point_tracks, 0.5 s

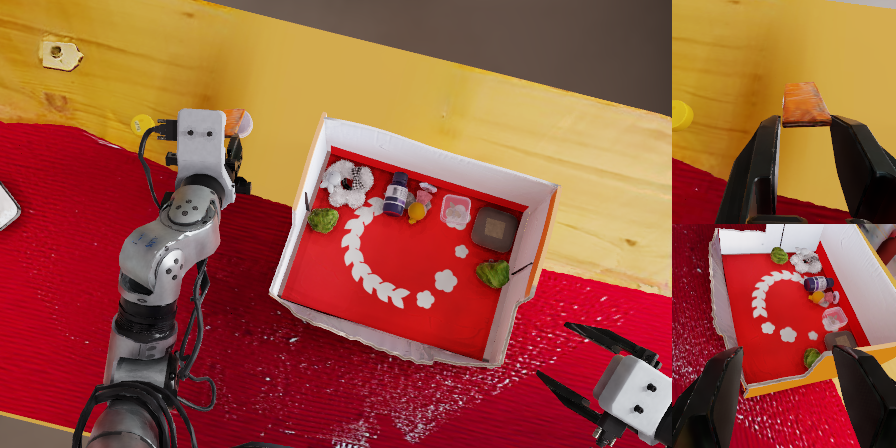R 219 125 648, -67 -38 64, 53 -85 4, 48. L -139 -103 818, 7 -64 76, 100 8 -2, 27. Camera 857, 0 -22 -98
0: (686.3, 424.8, 0.571)
1: (544.1, 383.8, 0.646)
2: (580.1, 323.6, 0.649)
10: (200.2, 199.8, 0.727)
11: (241.5, 141.0, 0.818)
12: (202.9, 137.8, 0.819)

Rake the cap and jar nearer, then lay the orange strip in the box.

0: (686.2, 424.8, 0.571)
1: (544.0, 383.9, 0.646)
2: (580.2, 323.4, 0.649)
10: (191.2, 241.5, 0.702)
11: (224.2, 175.5, 0.794)
12: (207.5, 173.9, 0.794)
